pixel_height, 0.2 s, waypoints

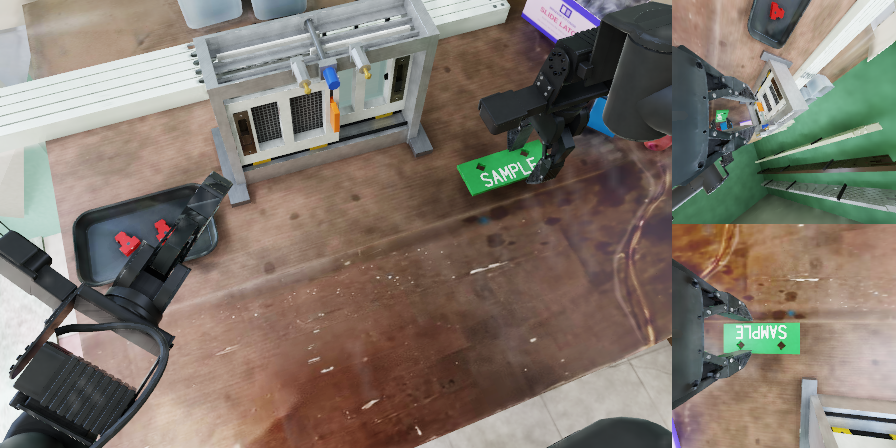R 305 732 485, -1 100 1, -34 -1 94, 58. L -140 526 302, 33 24 91, 46 -88 7, 47. Camera 783, 0 89 45, 100 0 0

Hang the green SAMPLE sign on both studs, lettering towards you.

R515155074512499503459 L212195257500500500501
